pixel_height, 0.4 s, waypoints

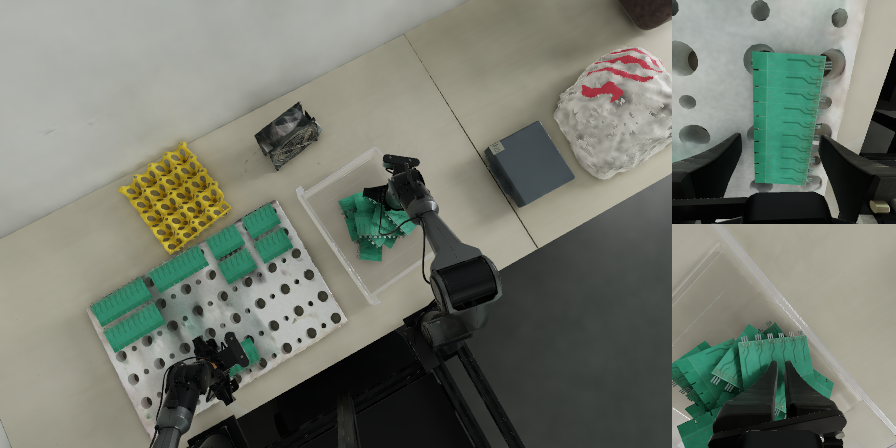R 151 1049 222, 2 100 6, 99 -1 -16, 7. L -266 1058 -178, 4 100 -5, 52 -6 -85, 78. Camera 1111, 0 99 15, 100 0 0

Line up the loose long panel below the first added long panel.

R392203055500500500499 L224366049499500500499
